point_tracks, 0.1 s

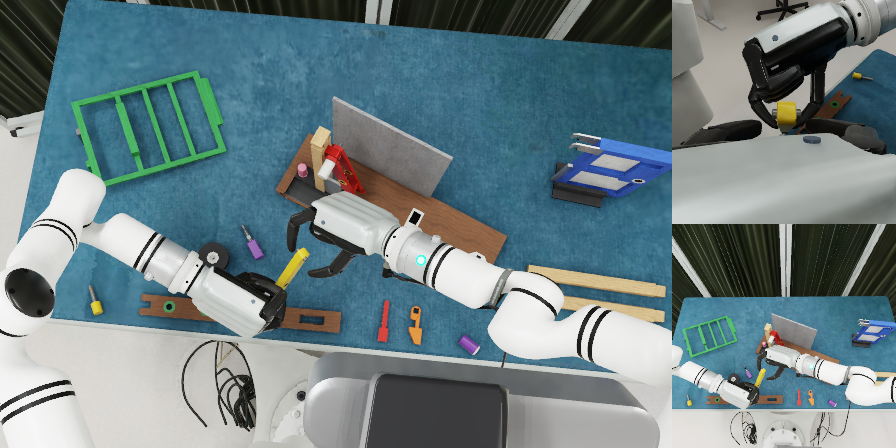R -46 49 863, -66 64 40, -62 -76 20, 33, tips -9 74 133, -8 130 139, -15 90 84, -33 89 79, -52 94 76. L -86 98 937, 61 -23 76, 58 78 -23, 11, tips -7 75 133, -5 112 139, 6 84 87, 23 85 82, 42 91 79. Camera 1118, 0 -21 -98
0: (361.3, 203.4, 0.815)
1: (314.2, 274.9, 0.857)
2: (290.7, 244.9, 0.868)
3: (-0.009, 0.074, 0.133)
4: (-0.008, 0.130, 0.139)
5: (-0.015, 0.090, 0.084)
6: (-0.033, 0.089, 0.079)
7: (-0.052, 0.094, 0.076)
10: (218.2, 316.7, 0.846)
11: (284.6, 297.8, 0.933)
12: (272.8, 280.9, 0.941)
13: (-0.007, 0.075, 0.133)
14: (-0.005, 0.112, 0.139)
15: (0.006, 0.084, 0.087)
16: (0.023, 0.085, 0.082)
17: (0.042, 0.091, 0.079)

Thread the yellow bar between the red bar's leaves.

0: (358.1, 206.0, 0.816)
1: (310.6, 276.5, 0.859)
2: (288.4, 248.2, 0.869)
10: (218.2, 316.8, 0.846)
11: (282.4, 294.7, 0.935)
12: (274.9, 283.9, 0.939)
